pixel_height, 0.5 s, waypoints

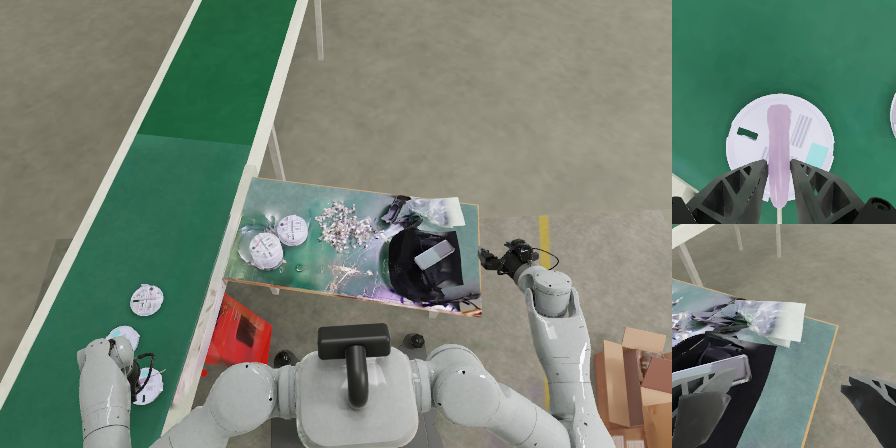R 443 1080 517, -19 58 80, 98 3 21, 79. L -587 1232 173, -14 99 -8, -46 0 89, 14. Camera 1299, -1 87 49, 100 2 0

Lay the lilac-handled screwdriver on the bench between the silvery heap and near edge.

R495248219 L169334102501520499486
